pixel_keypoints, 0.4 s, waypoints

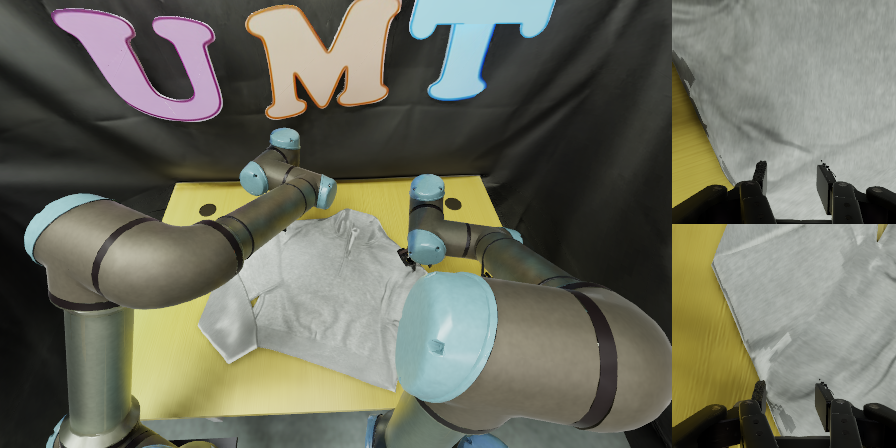R 250 119 939, 15 65 75, -96 29 -6, 44. L -162 -2 1029, -10 70 71, -26 67 -70, 44. Camera 901, 1 -61 -79

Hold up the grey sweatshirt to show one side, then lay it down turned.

R593504554590532562578546546 L453440552456488561457467553
